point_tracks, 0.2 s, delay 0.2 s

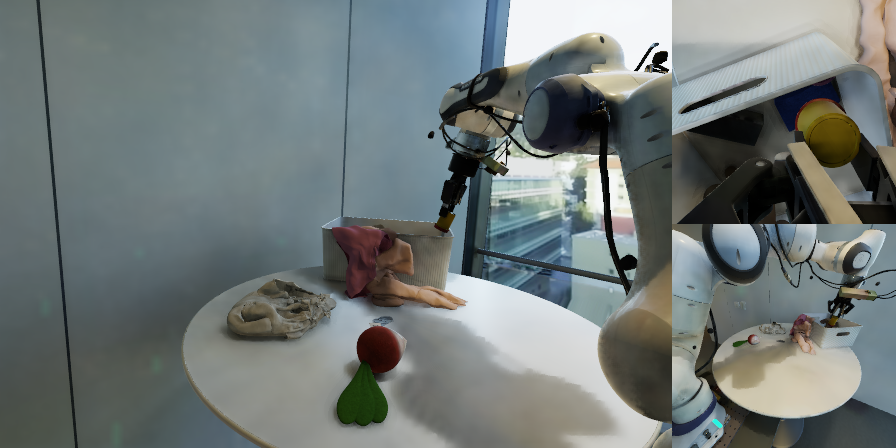R 314 -32 1020, -29 93 22, -56 2 -83, 36. Camera 331, 4 -99 -15
0: (461.3, 172.2, 0.993)
1: (448.9, 212.7, 1.043)
2: (442.9, 212.7, 0.997)

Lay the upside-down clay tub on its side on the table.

0: (491.6, 169.0, 0.912)
1: (464.0, 208.6, 0.948)
2: (463.7, 208.4, 0.930)
